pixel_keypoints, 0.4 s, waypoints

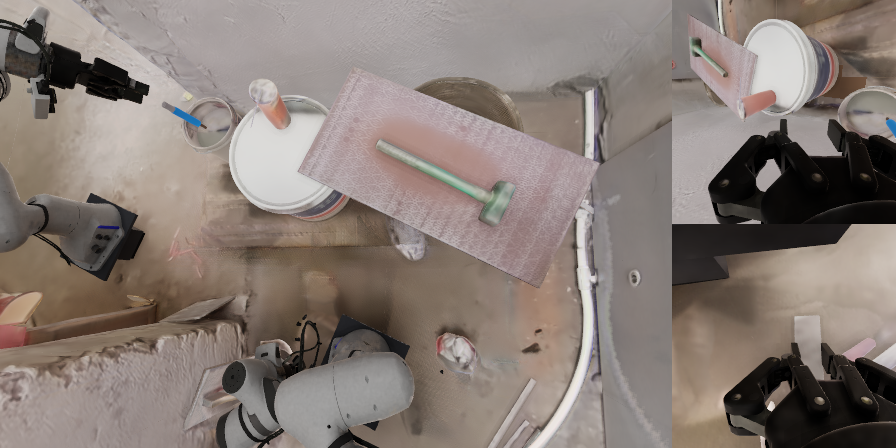R -114 479 1127, 36 37 86, -56 82 -12, 33. L -426 -284 791, 77 16 62, -63 4 77, 56. Camera 1150, -19 -15 -97

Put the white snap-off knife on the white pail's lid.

R443733479464728479460736482 L240272500303316503310297497
